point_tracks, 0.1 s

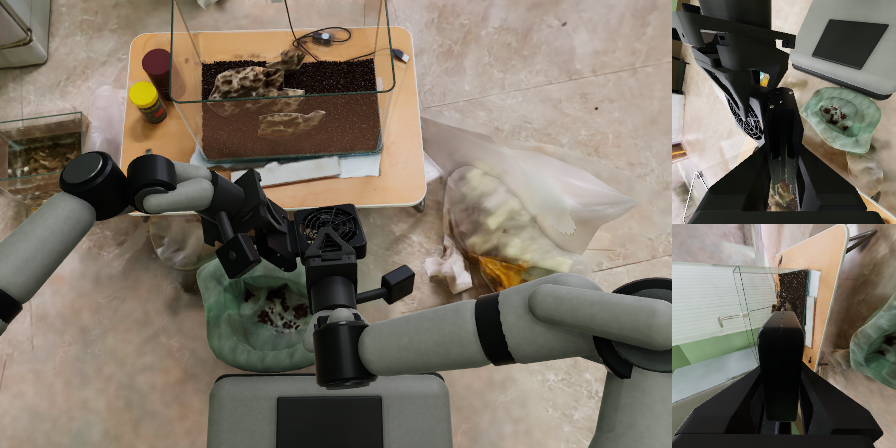R -14 26 766, -10 -69 72, 1 72 69, 31. L -87 12 757, 59 41 70, -76 56 32, 21. Camera 1259, 1 -29 -96
0: (334.8, 308.5, 0.680)
1: (326.2, 229.2, 0.748)
2: (326.9, 253.8, 0.783)
10: (211.6, 195.5, 0.673)
11: (264.4, 240.6, 0.764)
12: (285.5, 224.6, 0.751)

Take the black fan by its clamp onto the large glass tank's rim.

0: (335.8, 308.2, 0.679)
1: (326.4, 222.8, 0.740)
2: (327.2, 259.2, 0.792)
10: (212.2, 195.9, 0.673)
11: (270.5, 237.0, 0.760)
12: (280.7, 229.2, 0.754)
